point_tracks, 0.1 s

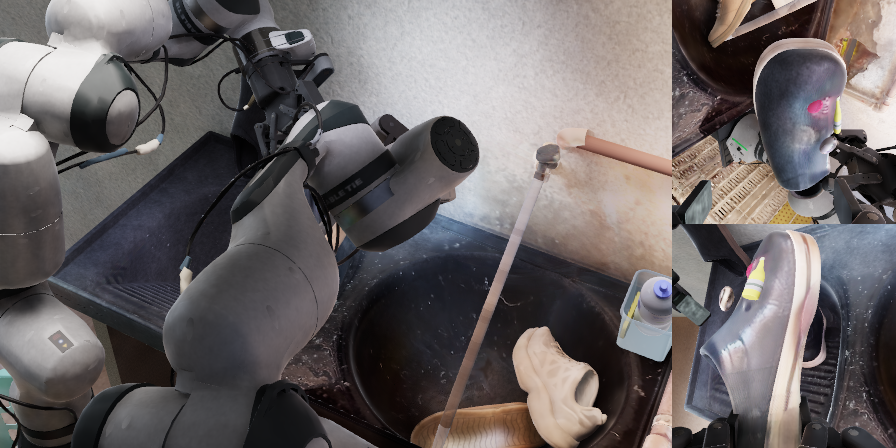R 4 -10 1250, -37 22 90, 77 62 16, 42. L -49 -103 1333, 37 89 -28, 58 -45 -68, 89. Camera 1085, 0 -76 -65
0: (371.3, 196.9, 1.141)
1: (322.7, 204.4, 1.245)
2: (354.6, 229.9, 1.255)
10: (279.0, 95.9, 1.366)
11: (324.8, 141.8, 1.296)
12: (286.6, 176.3, 1.370)

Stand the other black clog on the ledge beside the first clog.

0: (371.8, 202.2, 1.134)
1: (334.2, 211.8, 1.243)
2: (345.7, 220.6, 1.247)
10: (292.9, 89.0, 1.369)
11: (337.2, 130.4, 1.290)
12: (300.3, 168.8, 1.363)
